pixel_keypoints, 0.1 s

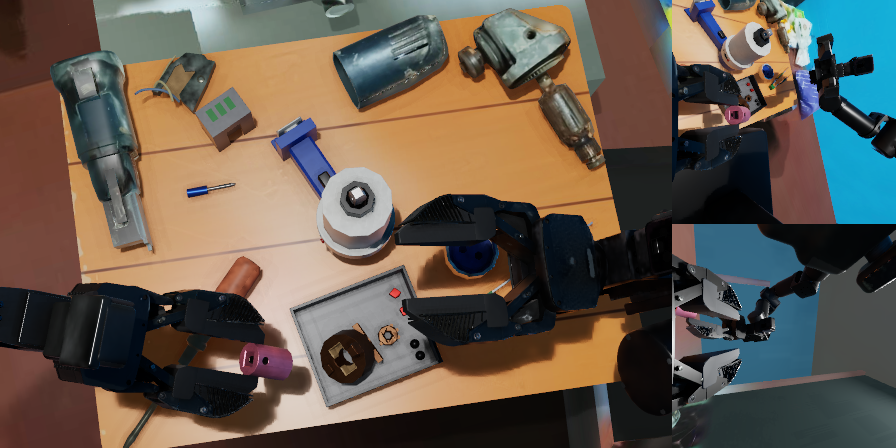R 59 37 759, -90 1 -43, -10 -98 20, 43. L -77 117 841, 80 22 56, -14 97 -18, 28. Camera 1016, 0 -19 -98

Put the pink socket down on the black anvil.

R698565500579627501570516499 L276658501412715483416654480
